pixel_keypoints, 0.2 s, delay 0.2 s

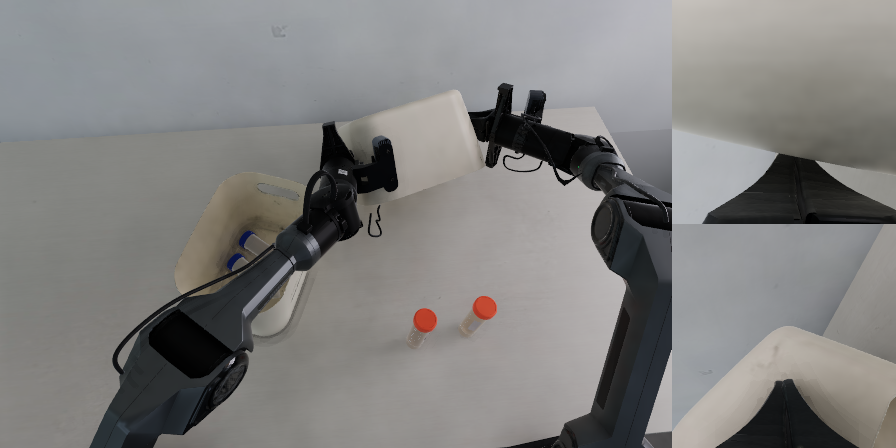R 246 -205 819, -74 -42 53, 8 73 68, 0. L 10 -121 770, 4 -48 88, 21 86 46, 0. Camera 733, 0 -52 -85

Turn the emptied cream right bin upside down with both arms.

R683379508624345506622359506 L510449497516415497514400497
